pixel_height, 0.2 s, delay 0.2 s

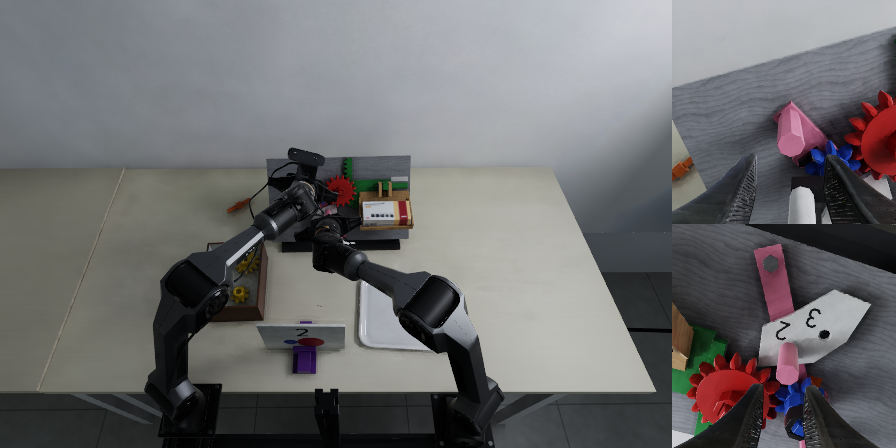R -30 867 598, -2 63 78, -97 19 -18, 25. L -86 796 660, -2 65 76, 97 21 -15, 41. Camera 1030, -1 83 56, 100 1 0

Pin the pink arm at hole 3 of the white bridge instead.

R328219156500500500499 L306183228500500500501
